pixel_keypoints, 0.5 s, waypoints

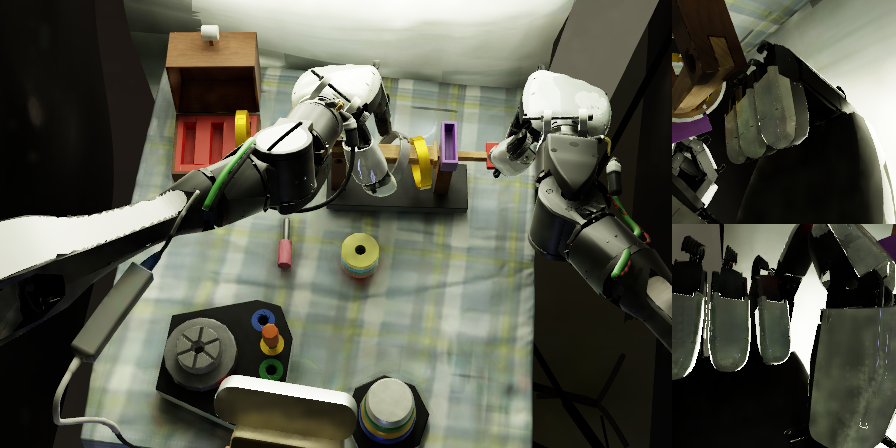R 195 -87 1047, -64 -6 77, -52 77 -38, 0, tips 42 83 63, 45 58 67, 27 75 4, 41 71 -10, 53 70 -27. L 54 -81 1077, 61 45 65, 3 -83 55, 65, tips 15 -117 84, 16 -26 86, 19 -74 17, 37 -73 8, 51 -74 -6. Camera 1016, 0 -43 -90

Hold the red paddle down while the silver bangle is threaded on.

R756386500672378500664397500t500501500i500501500 L482318500545349504545451496t499495500i499504500r500500500
